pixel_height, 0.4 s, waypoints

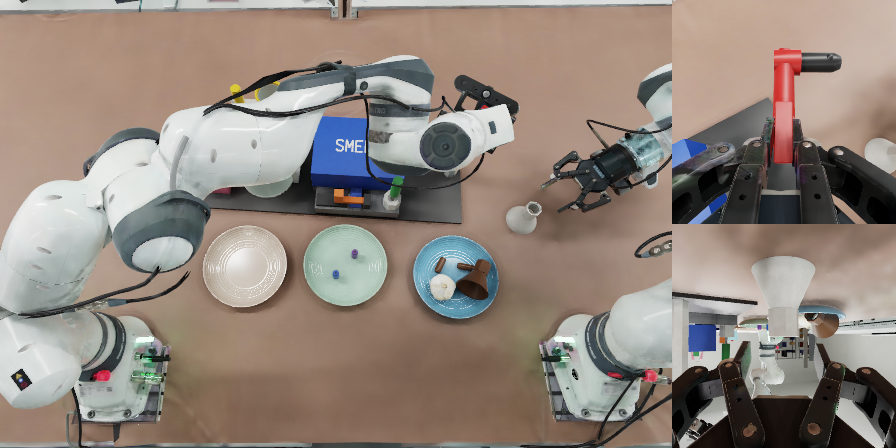R 494 937 404, -82 42 -38, 42 0 -91, 61. L 280 810 509, 37 75 55, 83 0 -56, 14. Camera 1034, -1 94 34, 100 1 0

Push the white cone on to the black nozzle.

R536209067500500500501 L471130224500500500486
